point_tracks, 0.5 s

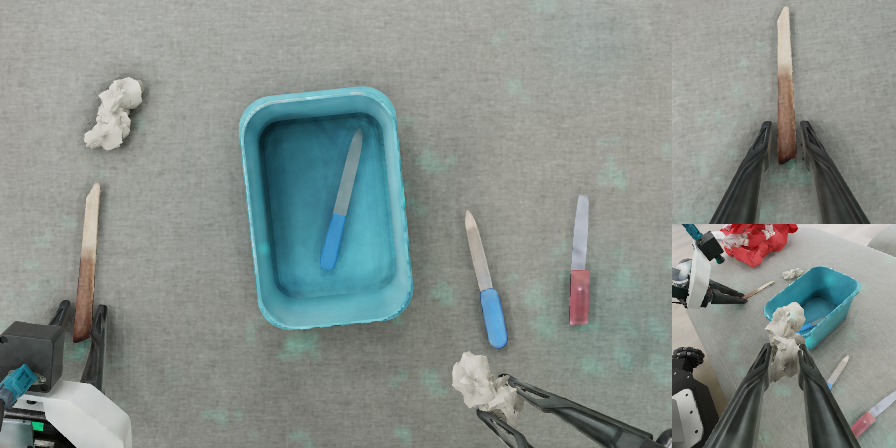R 90 93 567, -78 -49 38, 57 -81 12, 17. L -160 60 709, 9 -72 68, 99 12 0, 21. Camera 707, 0 -2 -100
0: (734.1, 552.8, 0.522)
1: (494.9, 438.9, 0.565)
2: (535.3, 378.1, 0.569)
10: (28.5, 489.5, 0.626)
11: (114.0, 324.4, 0.709)
12: (49.2, 316.2, 0.709)

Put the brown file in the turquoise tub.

0: (734.3, 552.8, 0.522)
1: (504.1, 425.2, 0.566)
2: (527.0, 390.9, 0.568)
10: (29.0, 486.5, 0.630)
11: (114.0, 322.4, 0.712)
12: (50.1, 314.3, 0.712)
